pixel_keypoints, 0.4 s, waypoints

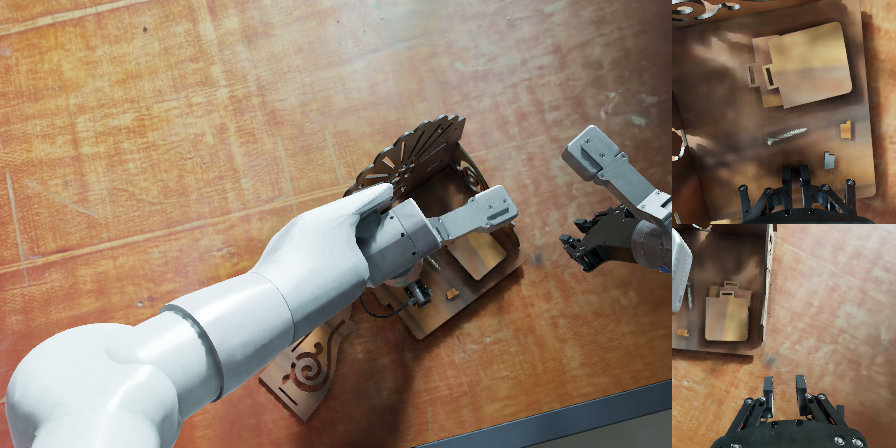R 292 13 992, -30 -5 95, 71 -68 18, 21. L 93 67 1069, 16 18 97, 50 84 -23, 8. Camera 1075, 0 -27 -96

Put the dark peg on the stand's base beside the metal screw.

R806526500729535500754496500 L563559500580597499563556502
